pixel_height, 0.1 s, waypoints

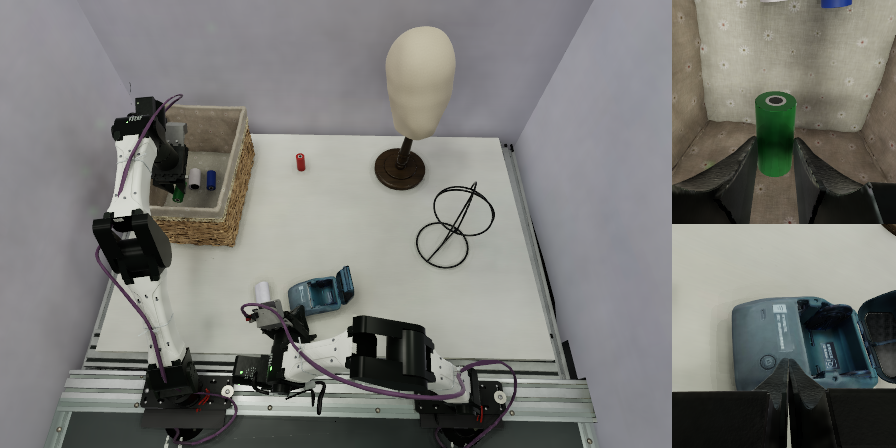R -83 934 319, 5 20 98, 90 -44 4, 0. L -405 853 613, -4 95 30, 100 3 1, 25. Camera 991, 0 86 51, 100 0 0

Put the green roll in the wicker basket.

R303314028486501497500 L182192098500507497485
